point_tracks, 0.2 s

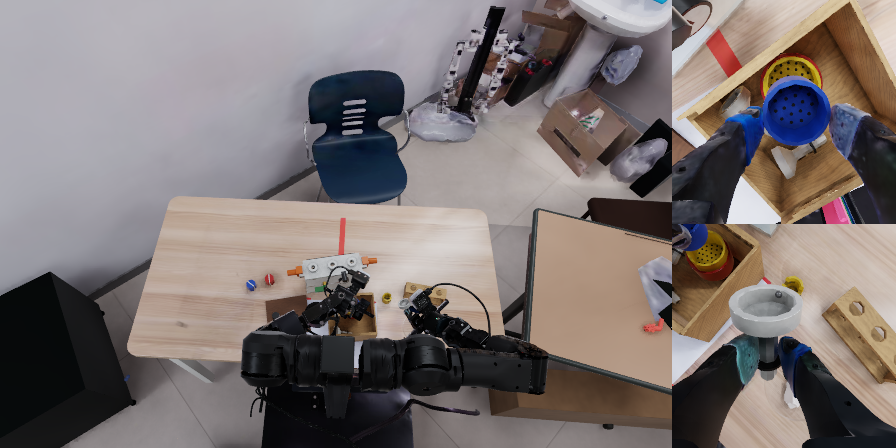R 210 251 1198, -47 -11 88, 76 -56 33, 13. L 50 246 1270, 17 23 96, 85 45 -26, 42. Camera 1324, 1 -50 -86
0: (436.5, 323.9, 1.093)
1: (404.4, 314.2, 1.193)
2: (412.3, 307.0, 1.204)
10: (346.5, 301.9, 1.155)
11: (361.0, 309.0, 1.261)
12: (343.7, 298.9, 1.278)

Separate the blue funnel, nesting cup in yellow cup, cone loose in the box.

0: (436.6, 324.0, 1.093)
1: (405.9, 312.9, 1.195)
2: (410.7, 308.6, 1.201)
10: (347.1, 302.2, 1.160)
11: (359.2, 308.6, 1.269)
12: (345.8, 300.7, 1.281)
